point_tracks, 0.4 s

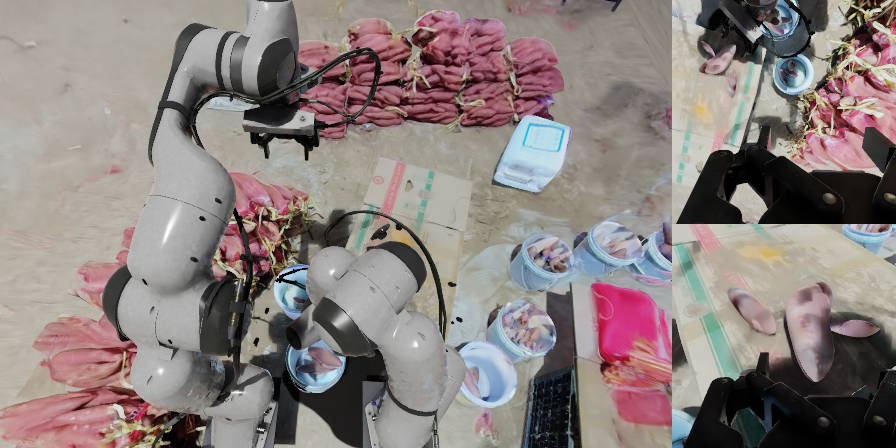R 88 251 1228, 60 -17 78, 68 62 -39, 89. L -115 -157 842, -2 60 80, -100 -5 1, 89. Camera 1547, 2 -54 -84
0: (341.1, 309.3, 1.135)
1: (350.7, 285.9, 1.249)
2: (373.0, 308.1, 1.207)
10: (282.5, 114.4, 0.747)
11: (264.4, 156.5, 0.842)
12: (310.3, 158.7, 0.842)

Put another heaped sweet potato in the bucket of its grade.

0: (350.2, 304.3, 1.162)
1: (358.1, 282.8, 1.279)
2: (380.0, 304.7, 1.237)
10: (282.6, 114.4, 0.746)
11: (264.4, 156.5, 0.842)
12: (310.4, 158.6, 0.842)
